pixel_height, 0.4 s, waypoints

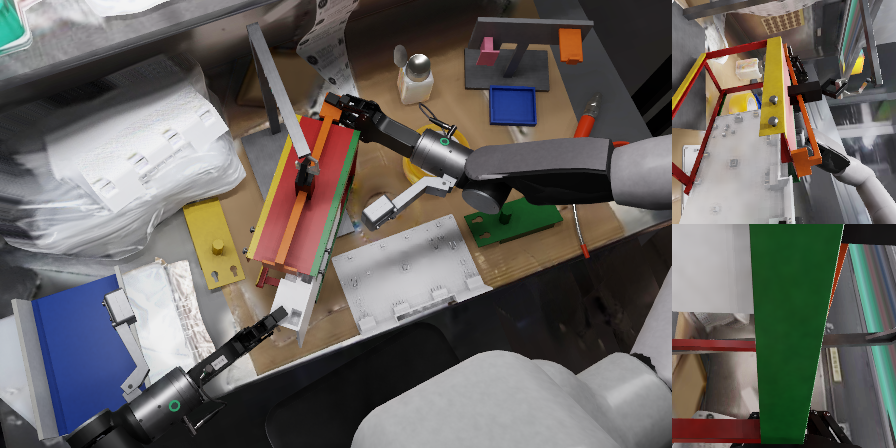R -2 896 438, -87 1 50, 2 -100 7, 21. L -76 874 121, 76 18 62, 21 -98 3, 7. Camera 1077, 0 96 27, 100 0 0

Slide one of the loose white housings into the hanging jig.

R334105181500500500479 L283300201500500500493
